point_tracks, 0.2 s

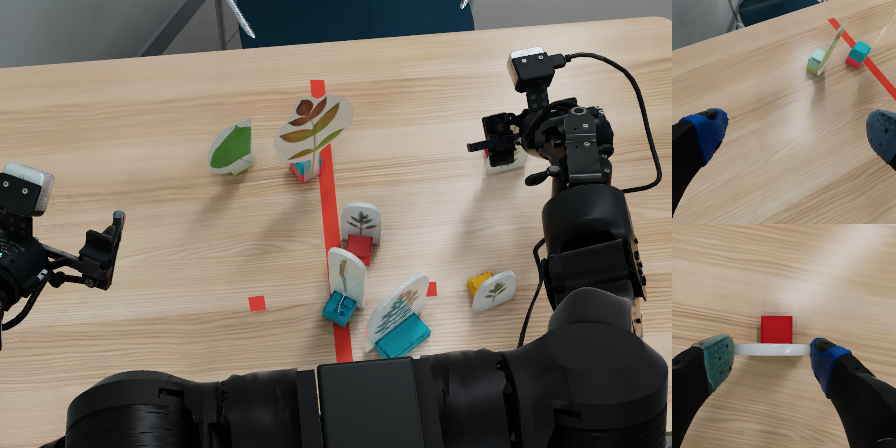R 225 -121 1207, -16 -16 97, 97 -23 12, 47. L -275 -22 1016, 32 -53 79, 93 32 -16, 92. Camera 1120, 0 -44 -90
0: (549.7, 134.7, 1.090)
1: (488.8, 134.3, 1.203)
2: (538.8, 122.7, 1.211)
10: (11.3, 267.6, 0.921)
11: (124.7, 220.7, 1.007)
12: (30.5, 186.8, 1.024)

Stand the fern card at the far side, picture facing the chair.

0: (549.5, 134.7, 1.090)
1: (505.6, 130.3, 1.206)
2: (521.8, 126.5, 1.208)
10: (11.1, 267.5, 0.921)
11: (124.6, 220.8, 1.007)
12: (30.4, 186.8, 1.024)
